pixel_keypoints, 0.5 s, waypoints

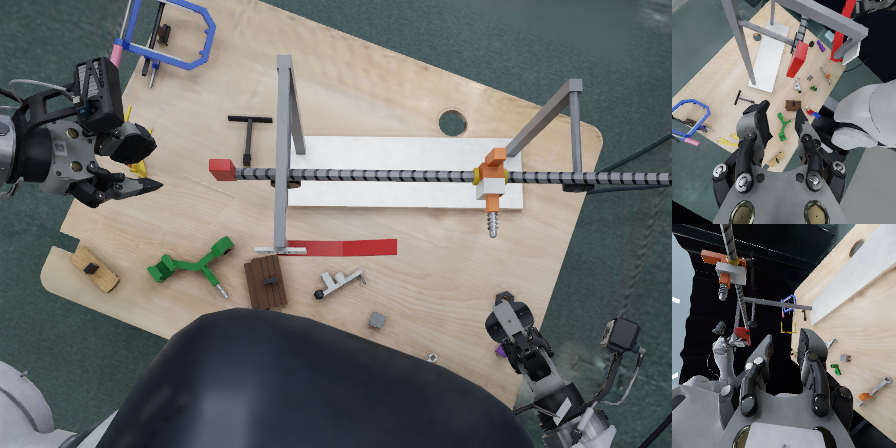R 208 107 822, -44 -84 32, 29 20 93, 35. L -213 -62 746, 75 5 66, 24 90 -35, 33. Camera 1092, 0 -16 -99

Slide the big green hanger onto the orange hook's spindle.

R713766530658637541640665523 L264500677352518679335463672
